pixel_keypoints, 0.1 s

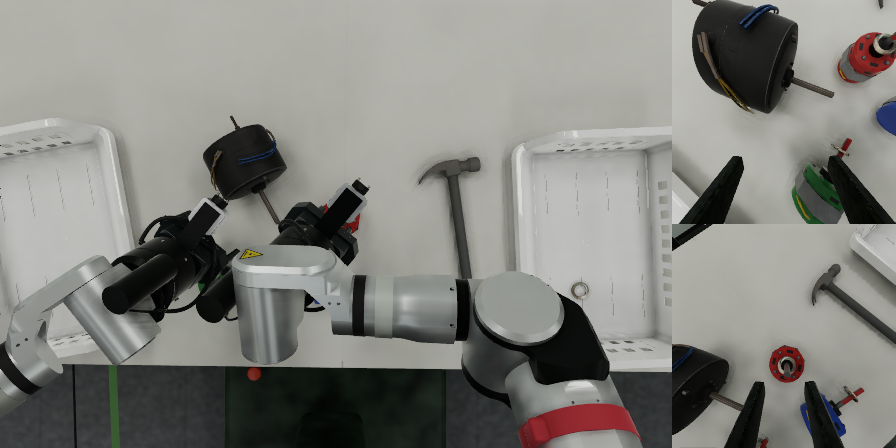R -8 2 756, 29 -35 89, 78 63 -1, 40. L -210 24 795, 27 -32 91, 78 63 -1, 89. Camera 896, -1 -1 -100

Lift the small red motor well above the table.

R476538537488478532515510532 L330565500399554500347489500
